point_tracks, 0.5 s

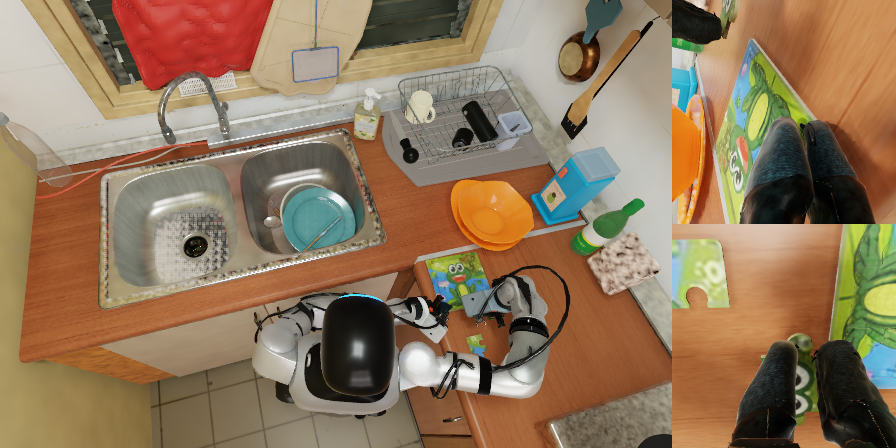R 371 217 980, -9 47 88, -18 -87 45, 12. L 289 218 1019, 88 6 47, -33 78 52, 0. Camera 1010, 2 -47 -88
0: (508.4, 296.0, 0.875)
1: (487.7, 317.5, 0.973)
2: (483.1, 305.0, 0.987)
10: (410.9, 310.1, 0.963)
11: (445.9, 310.8, 1.024)
12: (449.6, 305.6, 1.014)

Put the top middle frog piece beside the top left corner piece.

0: (516.6, 316.1, 0.863)
1: (494.0, 335.8, 0.960)
2: (489.7, 325.6, 0.972)
10: (406.1, 309.9, 0.978)
11: (437.3, 311.5, 1.048)
12: (441.2, 306.3, 1.039)
